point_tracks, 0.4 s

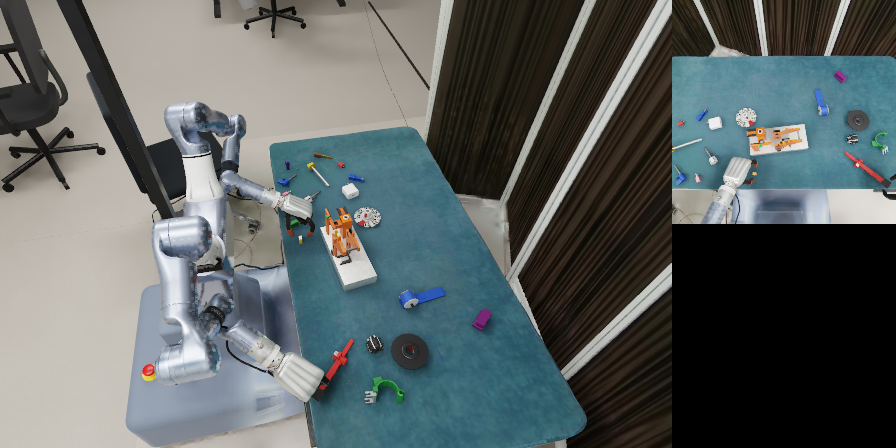R -64 395 1047, 29 17 94, 87 37 -34, 48, tips -24 92 115, -39 131 134, -34 78 77, -48 82 64, -65 80 58. L -125 37 1440, 2 94 34, 100 -2 0, 46, tips -4 94 122, 12 129 148, 13 82 71, 32 78 72, 49 80 66. Camera 1142, -1 -67 -75
0: (293.0, 386.7, 0.935)
1: (300.2, 370.7, 1.059)
2: (322.5, 383.9, 1.036)
3: (-0.024, 0.092, 0.115)
4: (-0.039, 0.131, 0.134)
5: (-0.034, 0.078, 0.077)
6: (-0.048, 0.082, 0.064)
7: (-0.065, 0.080, 0.058)
10: (299.0, 202.0, 1.399)
11: (309.9, 234.3, 1.440)
12: (291.4, 234.6, 1.440)
13: (-0.004, 0.094, 0.122)
14: (0.012, 0.129, 0.148)
15: (0.013, 0.082, 0.071)
16: (0.032, 0.078, 0.072)
17: (0.049, 0.080, 0.066)

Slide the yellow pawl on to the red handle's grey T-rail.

0: (293.0, 386.8, 0.934)
1: (300.6, 371.0, 1.058)
2: (322.1, 383.7, 1.036)
3: (-0.024, 0.091, 0.115)
10: (299.1, 204.8, 1.404)
11: (309.5, 236.9, 1.445)
12: (291.7, 237.2, 1.445)
